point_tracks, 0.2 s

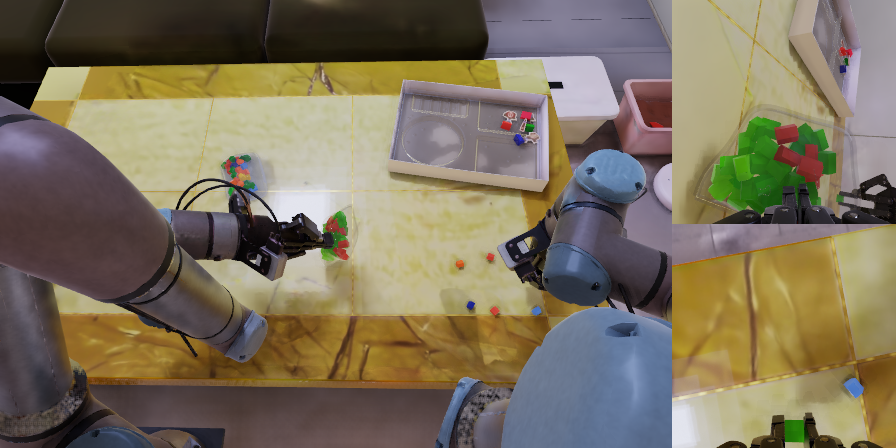R 357 90 859, 2 49 87, -21 85 -47, 15. L -18 30 845, 86 6 50, 45 -52 -72, 4. Camera 857, -4 -49 -87
0: (556.3, 243.3, 0.755)
1: (531.2, 264.3, 0.868)
2: (530.9, 281.8, 0.851)
10: (263.2, 238.1, 0.784)
11: (328.9, 237.6, 0.836)
12: (323.1, 244.1, 0.853)

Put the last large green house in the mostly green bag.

0: (522.7, 217.9, 0.711)
1: (490.8, 247.5, 0.820)
2: (491.8, 258.0, 0.810)
10: (263.1, 238.1, 0.784)
11: (328.4, 238.1, 0.837)
12: (323.5, 243.6, 0.852)
